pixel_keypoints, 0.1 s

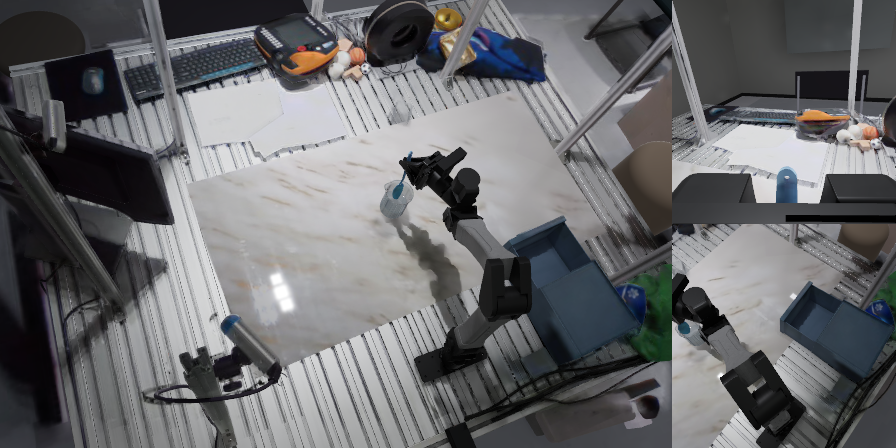R 185 -165 1418, -67 -70 27, 73 -52 45, 12. Camera 1399, 14 -43 -89

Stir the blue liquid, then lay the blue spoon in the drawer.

R612430446582381459588378454
